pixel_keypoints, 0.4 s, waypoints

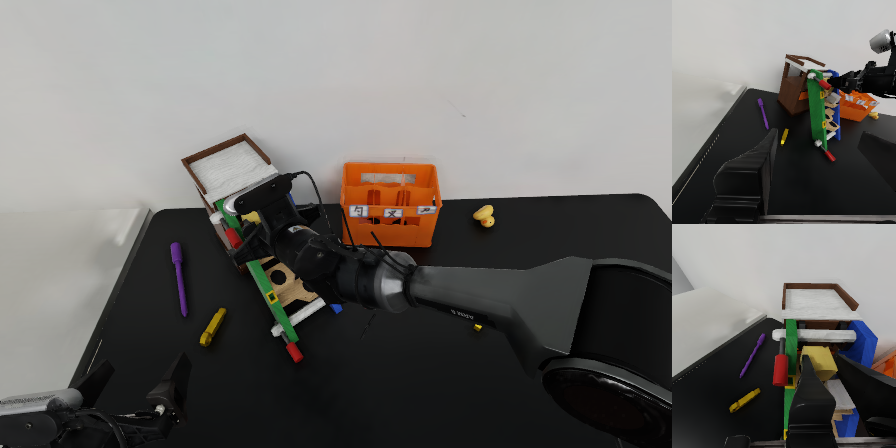R -124 -6 571, -54 -25 80, 79 -49 38, 31. L -234 175 427, 6 -50 87, 98 -14 -16, 100. Camera 628, -4 -65 -76

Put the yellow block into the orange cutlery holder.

R466530450418505461444485458 L235872500
